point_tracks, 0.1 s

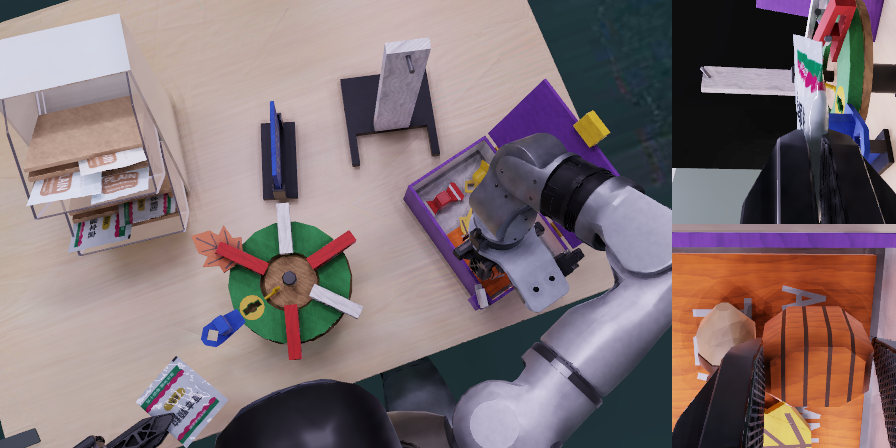R 185 46 911, 11 40 91, -83 54 -13, 31. L -170 204 797, 81 -56 17, -1 28 96, 2. Camera 968, 0 -20 -98
0: (503.5, 222.1, 0.802)
1: (513.0, 251.3, 0.915)
2: (477.5, 275.5, 0.908)
10: (65.0, 499.0, 0.776)
11: (169.9, 425.6, 0.808)
12: (165.8, 424.8, 0.787)

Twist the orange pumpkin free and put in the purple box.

0: (505.2, 225.2, 0.805)
1: (510.9, 258.9, 0.916)
2: (486.8, 275.3, 0.911)
10: (65.1, 498.9, 0.776)
11: (169.9, 425.4, 0.807)
12: (166.1, 424.7, 0.788)
